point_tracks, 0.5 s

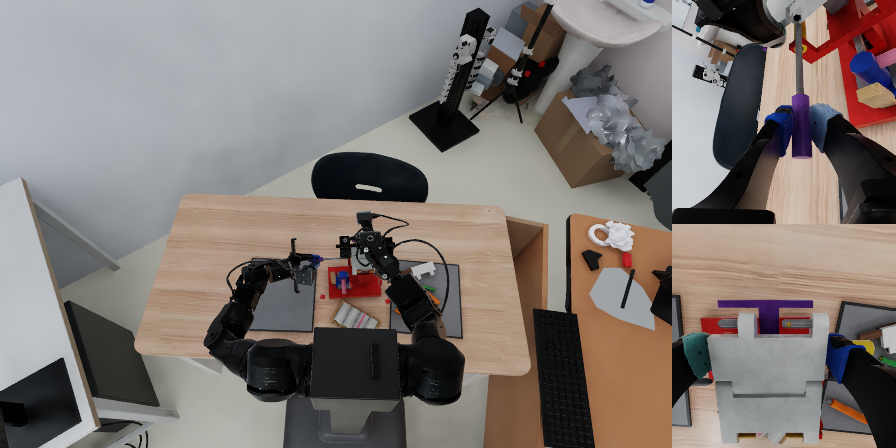R 84 70 1194, 1 14 99, 100 -4 0, 76. L -58 108 1176, 84 -19 51, 3 95 31, 13. Camera 1246, -2 -47 -88
0: (366.8, 243.7, 1.075)
1: (348.0, 247.8, 1.194)
2: (379.9, 246.5, 1.194)
10: (279.3, 270.7, 1.115)
11: (316.6, 265.6, 1.181)
12: (316.1, 255.4, 1.171)

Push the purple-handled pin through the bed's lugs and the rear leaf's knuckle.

0: (366.6, 243.7, 1.075)
1: (354.6, 247.5, 1.193)
2: (373.0, 246.8, 1.193)
10: (285.1, 270.5, 1.116)
11: (322.2, 263.7, 1.179)
12: (321.9, 257.4, 1.173)
